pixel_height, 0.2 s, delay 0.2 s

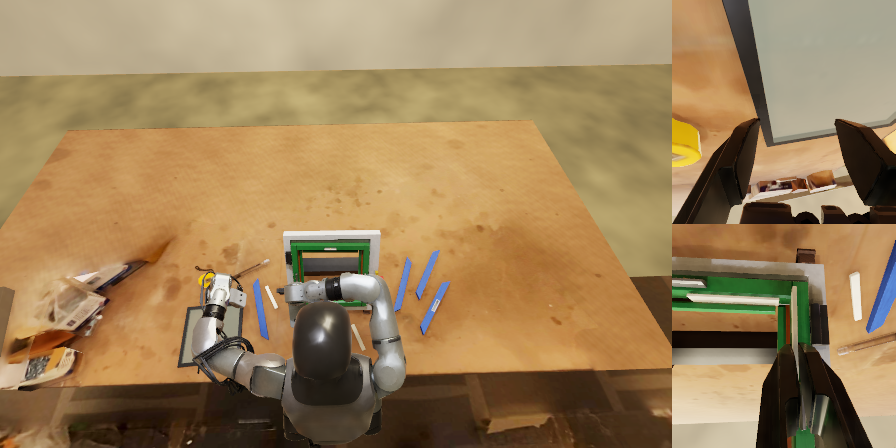R -111 896 325, -5 95 31, -100 -3 -7, 3. L -408 993 306, -40 89 -22, 10 -20 -98, 56. Camera 1034, 0 84 55, 100 0 0

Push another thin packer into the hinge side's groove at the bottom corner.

R301293132501501500497 L212309045501500501501
